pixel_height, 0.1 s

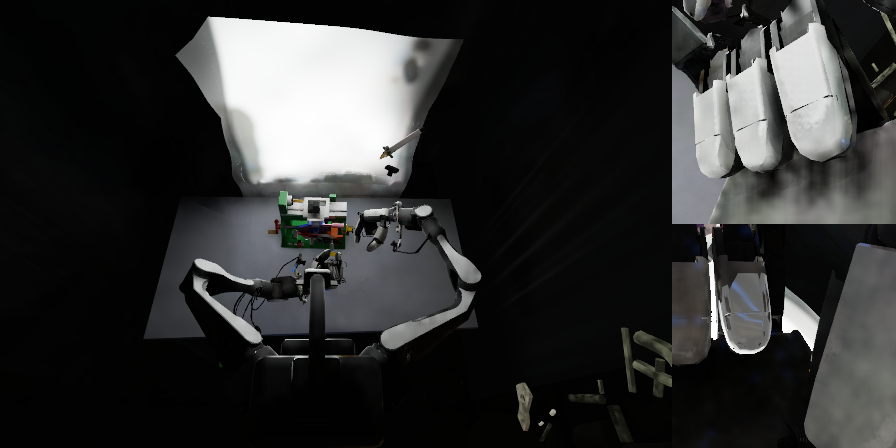R 124 1104 570, -71 11 -69, 62 -37 -69, 45, tips 38 110 70, 43 39 76, 26 76 4, 40 74 -8, 53 73 -26. L 18 1093 523, 49 25 83, 86 -30 -42, 18, tips 37 -95 69, 36 -50 71, 20 -73 12, 33 -72 -2, 47 -71 -16. Camera 1301, 2 86 51, 100 -2 0

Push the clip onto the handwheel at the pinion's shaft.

R362246180490498485533t499508501i499492502m500500500 L329251204484492505482t500500500i500500500
